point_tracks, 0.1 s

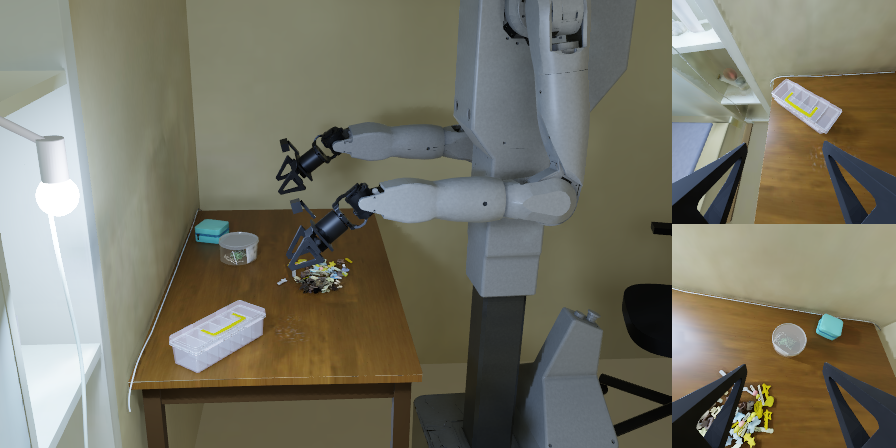R -164 -121 2165, -79 59 19, -14 -47 87, 89. L -99 81 1646, -77 64 6, -10 -21 97, 89. Base. Camera 885, 0 -94 -34
0: (312.3, 159.6, 2.142)
1: (282.5, 191.7, 2.118)
2: (279.9, 176.3, 2.213)
10: (332.8, 225.9, 1.638)
11: (291.5, 253.5, 1.699)
12: (293.5, 266.0, 1.593)
base: (0.000, 0.000, 0.000)

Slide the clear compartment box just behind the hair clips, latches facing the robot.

0: (312.3, 159.6, 2.143)
1: (282.5, 191.6, 2.118)
2: (279.9, 176.3, 2.213)
base: (0.008, -0.005, 0.000)
